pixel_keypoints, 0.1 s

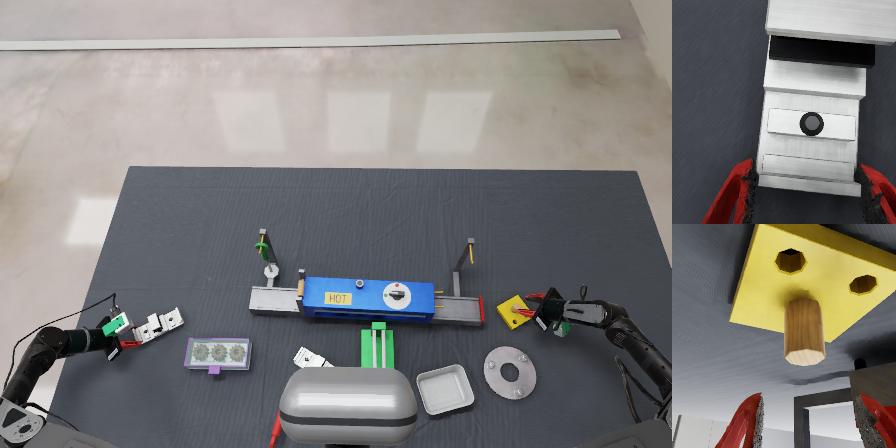R 514 220 1213, -42 7 90, -63 69 -35, 42. L -564 312 1238, 49 13 86, 53 74 -41, 42. Camera 1261, -2 -48 -88

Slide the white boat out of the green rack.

R725626500693605501680635499 L259674503301673510298664496
